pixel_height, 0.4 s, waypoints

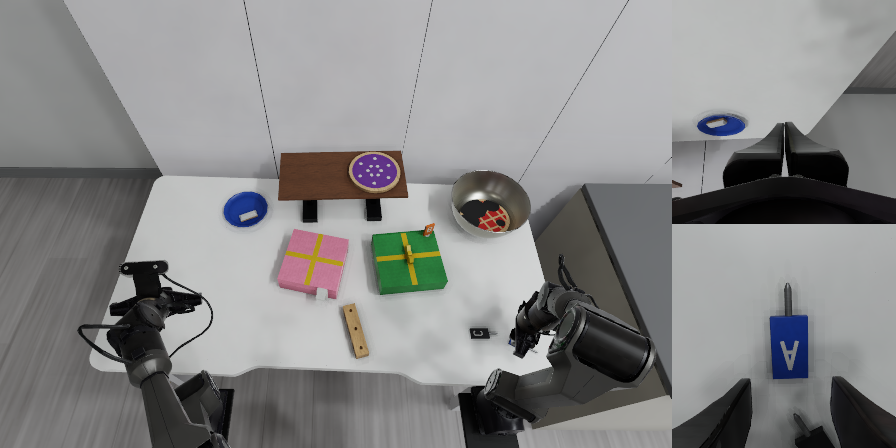R 444 934 292, 7 100 -5, -52 0 -86, 44. L -359 783 331, -22 78 59, -97 -14 -19, 0. Camera 982, 0 84 55, 100 0 0

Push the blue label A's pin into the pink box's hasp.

R516341010499499500499 L165294199500500500501
